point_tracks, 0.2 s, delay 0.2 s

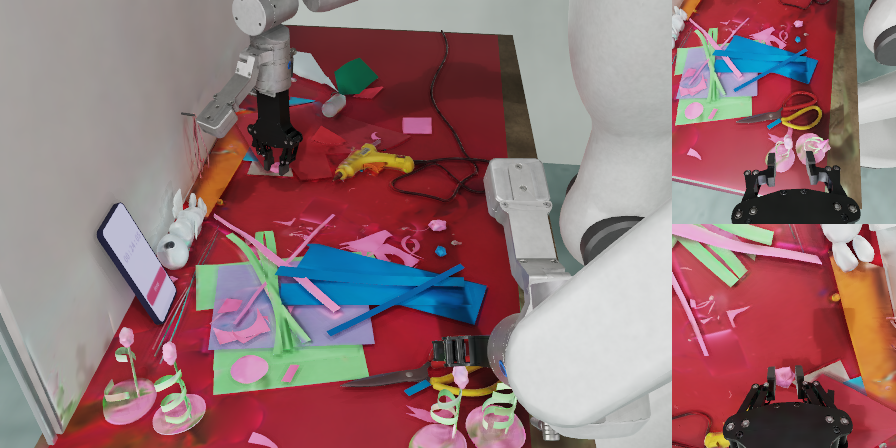R -96 -98 1153, 0 81 58, -84 -32 44, 22. L 133 115 662, -5 16 99, 100 -4 6, 34. Camera 661, 0 -81 -59
0: (272.4, 94.6, 1.083)
1: (286.7, 166.7, 1.144)
2: (265.8, 159.4, 1.162)
10: (519.5, 350.0, 0.544)
11: (509.1, 346.6, 0.664)
12: (451.1, 349.5, 0.661)

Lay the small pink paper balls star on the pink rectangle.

0: (309.1, 73.0, 1.118)
1: (320.5, 143.9, 1.179)
2: (301.1, 137.1, 1.198)
10: (519.8, 350.3, 0.544)
11: (510.2, 346.7, 0.664)
12: (450.4, 349.6, 0.661)
